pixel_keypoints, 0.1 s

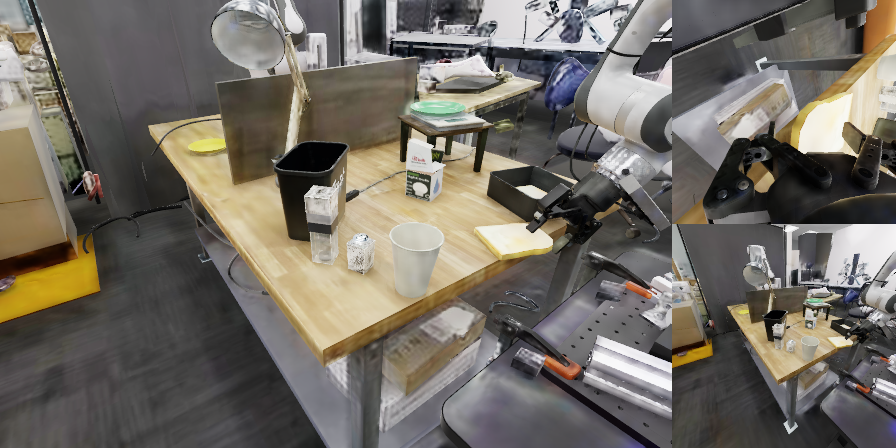R 425 36 781, -63 72 29, -76 -49 -42, 87. Camera 444, -3 -87 -50

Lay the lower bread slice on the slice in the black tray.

R751463501712538490695515512
